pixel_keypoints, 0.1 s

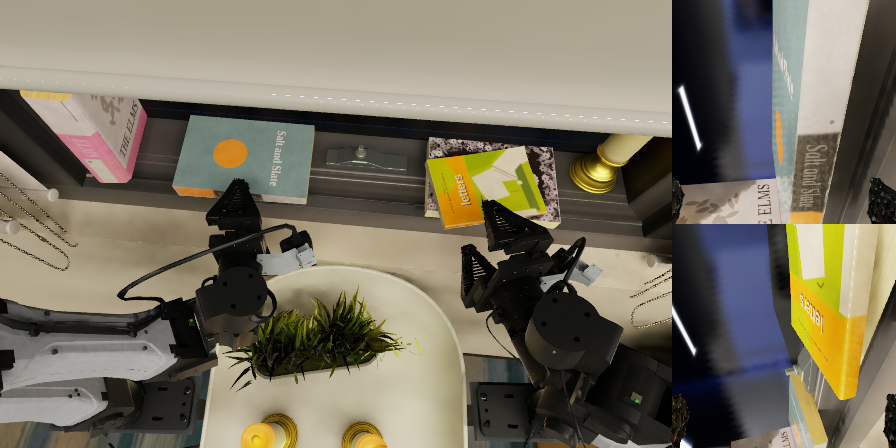R 190 10 572, -24 -77 59, -5 62 79, 94. L -132 -26 628, -5 -85 52, 0 52 86, 93. Camera 708, 0 -42 -91

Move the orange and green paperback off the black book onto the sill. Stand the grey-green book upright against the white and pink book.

L404589504415508508403439504
